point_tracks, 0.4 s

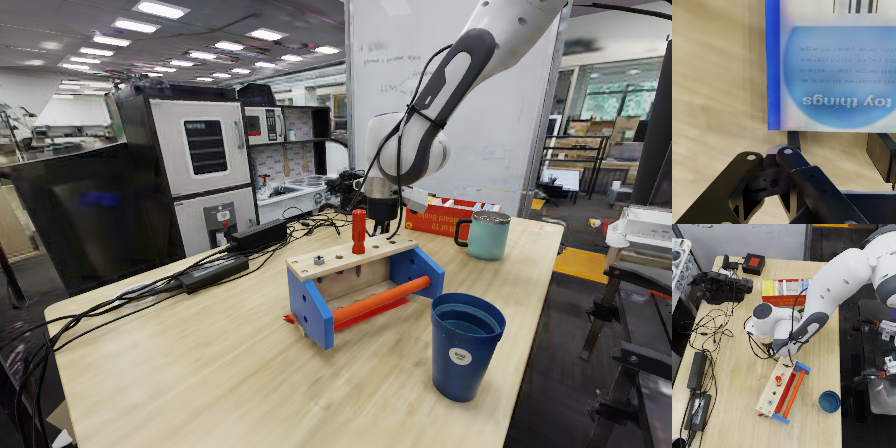R 115 89 718, 2 94 33, -30 32 -90, 52. Camera 342, -1 -94 -34
0: (382.4, 214.2, 0.678)
1: (382.8, 253.0, 0.750)
2: (378.5, 265.2, 0.686)

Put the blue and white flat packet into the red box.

0: (404.9, 213.7, 0.669)
1: (407.4, 253.4, 0.737)
2: (395.7, 264.3, 0.683)
